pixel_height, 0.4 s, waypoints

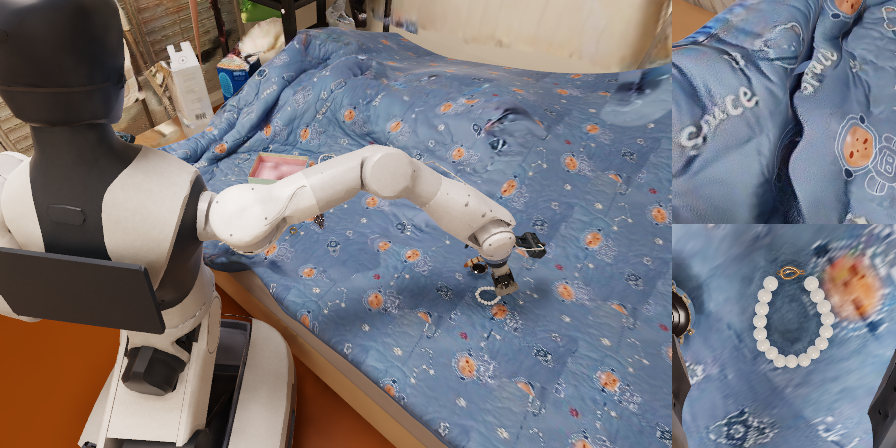R 458 913 605, 40 92 7, 15 1 -99, 89. L -600 823 1006, 23 27 93, 97 0 -24, 126. Camera 1012, 0 75 66, 100 0 0

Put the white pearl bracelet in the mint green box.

R498281087500500505487
